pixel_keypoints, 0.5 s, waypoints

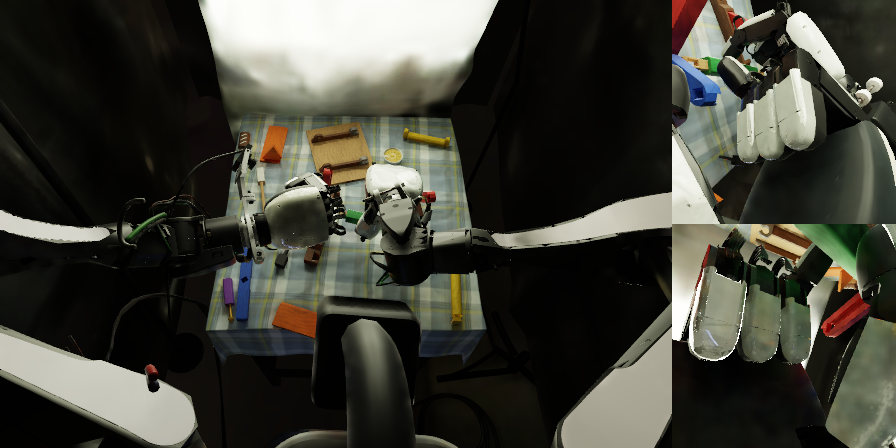R 56 -10 792, -69 18 70, -27 83 -48, 19, tips 45 94 66, 46 49 71, 24 75 6, 38 73 -9, 50 73 -26. L -38 -39 741, 29 8 95, 95 -11 -28, 25, tips 38 -97 71, 39 -46 74, 23 -73 11, 38 -73 -4, 48 -73 -18. Camera 755, 1 -50 -86

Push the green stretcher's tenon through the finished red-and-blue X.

R584471500532485494529498505 L424437526481452499460480505t500501500i500499500
